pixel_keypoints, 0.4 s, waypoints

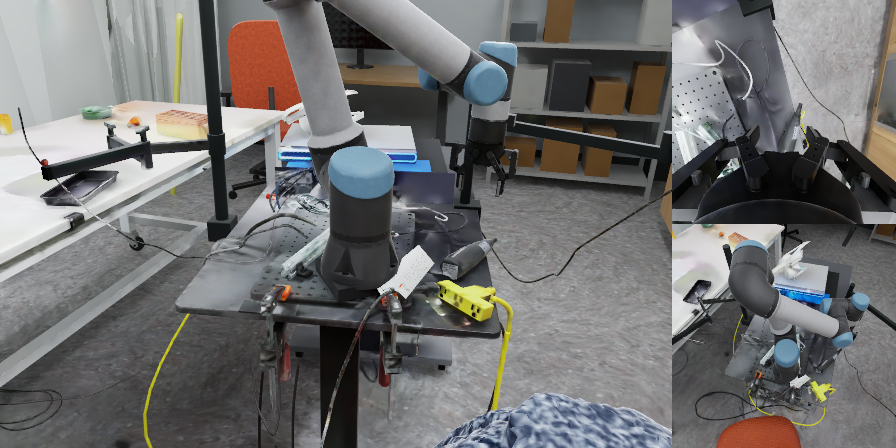R 312 -77 1257, -4 93 36, 91 18 -36, 72. Camera 534, 0 -92 -39

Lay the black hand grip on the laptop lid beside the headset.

R645421447616497457660514436
